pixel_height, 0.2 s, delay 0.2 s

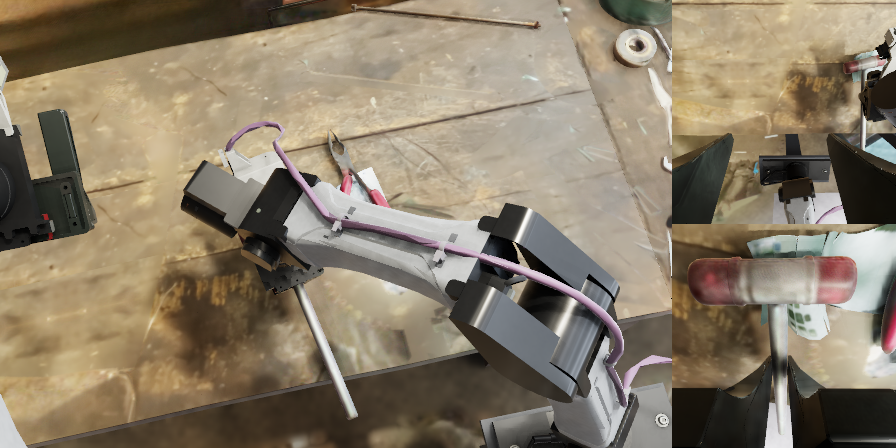R -111 809 233, -12 97 22, 92 3 39, 14. L -310 549 216, -8 88 48, 98 -1 18, 87. Camera 856, -7 93 35, 100 7 0

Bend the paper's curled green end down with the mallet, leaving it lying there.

R302281030498501494486 L039219307500500500500
